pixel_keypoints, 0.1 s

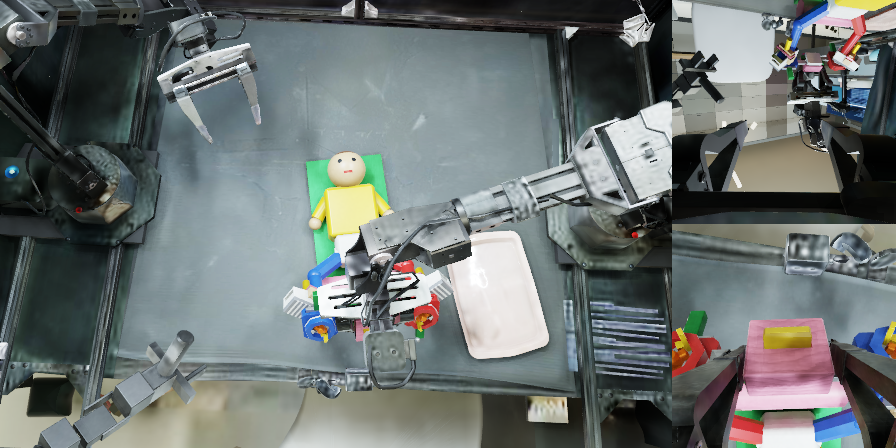R 56 152 749, 3 61 79, -99 10 -4, 53. L -160 -150 762, 40 90 -17, 91 -39 13, 70. Camera 909, 1 -28 -96

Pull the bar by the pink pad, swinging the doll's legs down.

R539604508547655510526658512 L370258500425339500369372499
